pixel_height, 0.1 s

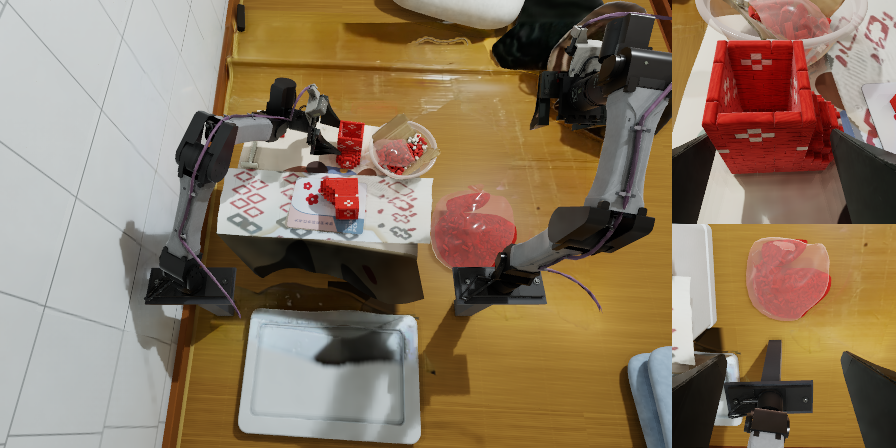R 453 687 511, -1 89 46, 100 2 -2, 87. L -6 932 649, 97 15 -18, -17 -3 -98, 86. Camera 991, -2 92 38, 100 2 0

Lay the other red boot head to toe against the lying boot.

R555123304 L340135064503497499501
